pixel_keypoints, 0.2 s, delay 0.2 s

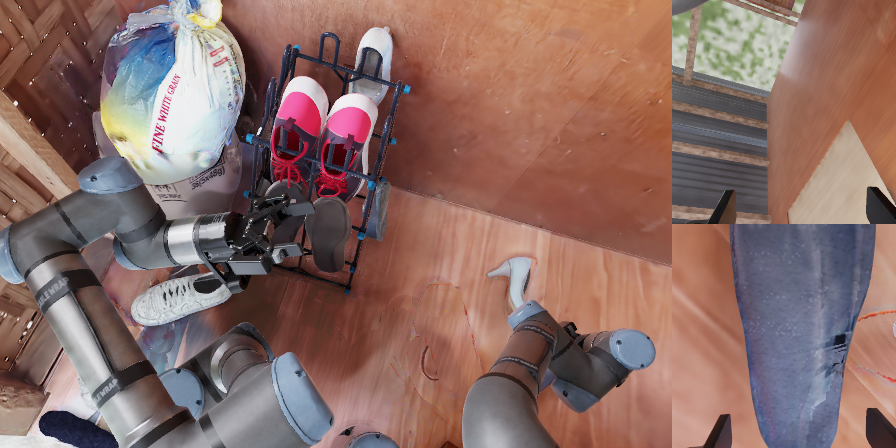R 594 322 1169, 10 28 96, -53 -80 29, 88. L -40 4 673, 95 -12 -30, 14 -68 72, 87. Camera 1227, 11 -41 -91

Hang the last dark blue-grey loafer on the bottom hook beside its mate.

R748688517744717515716662515 L401518500479468502465546497
